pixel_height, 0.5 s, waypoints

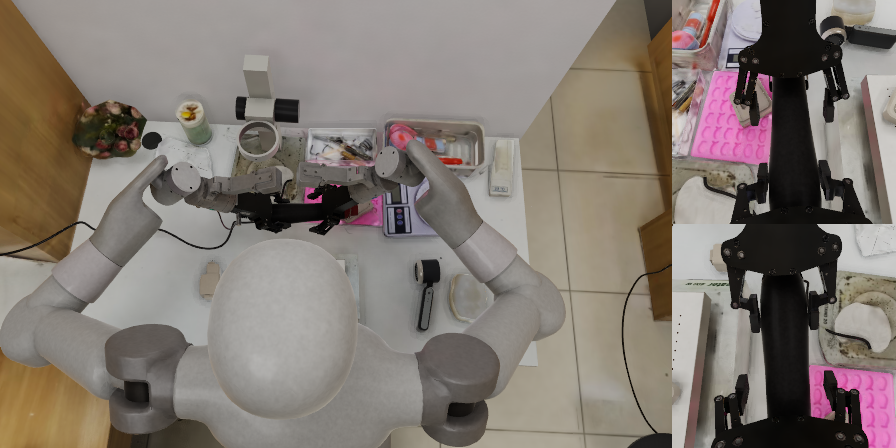R -29 1081 421, -64 76 -5, -7 1 100, 70. L -100 1079 416, 71 70 6, 8 0 -100, 48. Camera 1261, 1 94 34, 100 -1 0

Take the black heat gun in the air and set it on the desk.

R327211211503490495501 L250216177500486500456
